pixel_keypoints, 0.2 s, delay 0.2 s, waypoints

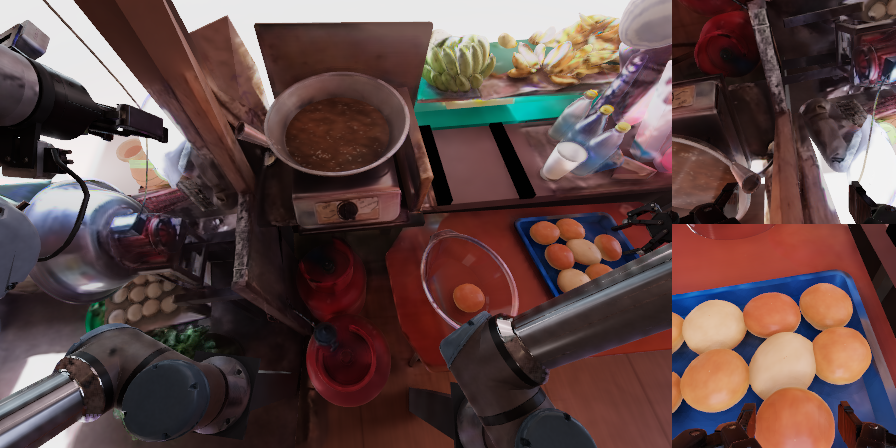R 784 47 792, -46 40 79, 2 -89 46, 68. L -317 -144 463, 9 -4 100, -99 -7 8, 88. Camera 843, -5 -46 -89

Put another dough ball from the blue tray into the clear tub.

R831506536781555531767508534
